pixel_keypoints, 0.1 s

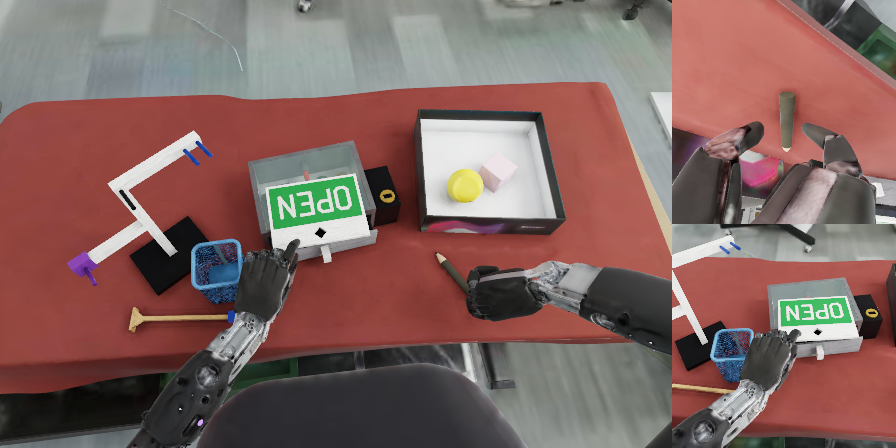R 252 121 765, -24 1 97, -83 52 -21, 36, tips 19 7 142, 21 69 146, 4 36 88, -12 31 84, -31 31 83. L -68 44 742, 47 -59 65, 15 -68 -72, 25, tips 14 17 140, 13 68 145, 15 37 84, 30 31 80, 47 27 75. Camera 766, -1 -46 -89

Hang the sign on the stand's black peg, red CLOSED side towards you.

R687621500654591499632615501t500500500 L425601518466518519464540514t500500500
